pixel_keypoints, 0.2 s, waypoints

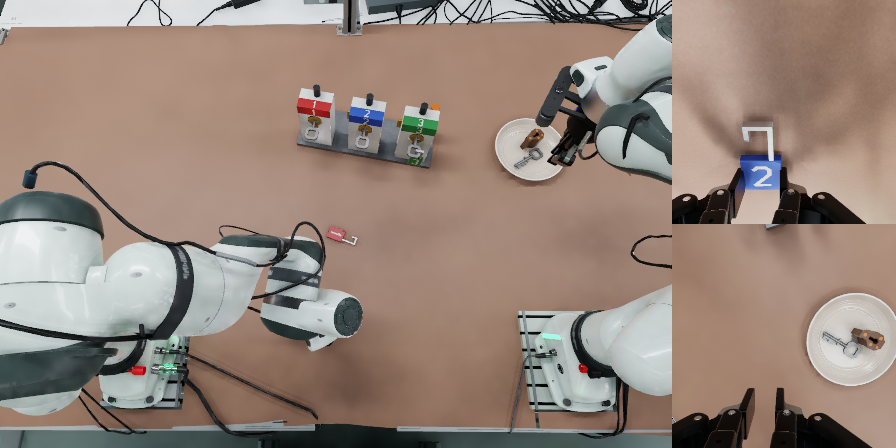R 475 -147 863, 3 31 95, 50 -82 26, 22. L -139 197 1021, -45 11 89, -37 88 -29, 33. Camera 1043, -2 -32 -95

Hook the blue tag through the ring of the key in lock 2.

R750353500714412499723386501 L461617466443619474446607465
